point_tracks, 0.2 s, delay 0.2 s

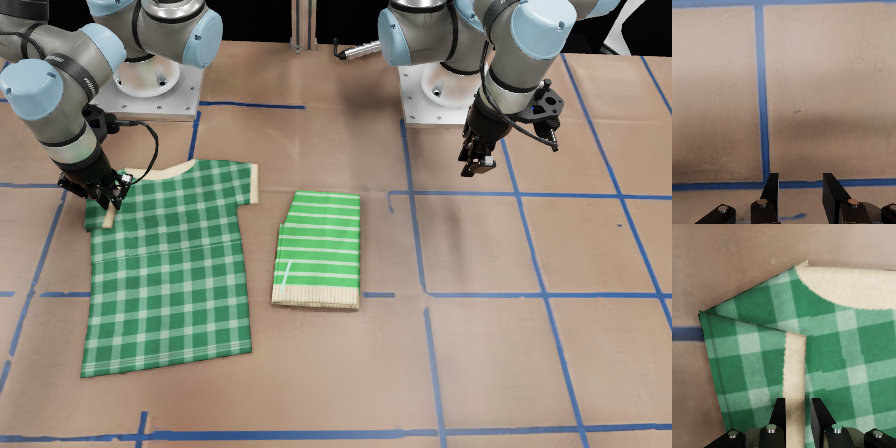R -451 -43 899, -7 50 86, 100 2 7, 19. L 247 -111 846, -7 50 87, -1 87 -50, 32. Camera 810, 7 -50 -86
0: (86.8, 166.4, 0.795)
1: (101.6, 202.6, 0.898)
2: (121.6, 203.1, 0.900)
10: (489.9, 121.0, 0.742)
11: (468.4, 176.3, 0.833)
12: (464.6, 154.4, 0.859)

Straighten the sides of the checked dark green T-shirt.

0: (87.4, 166.2, 0.797)
1: (107.0, 202.4, 0.900)
2: (117.2, 202.6, 0.901)
10: (489.9, 121.1, 0.742)
11: (468.4, 176.3, 0.833)
12: (464.6, 154.4, 0.859)
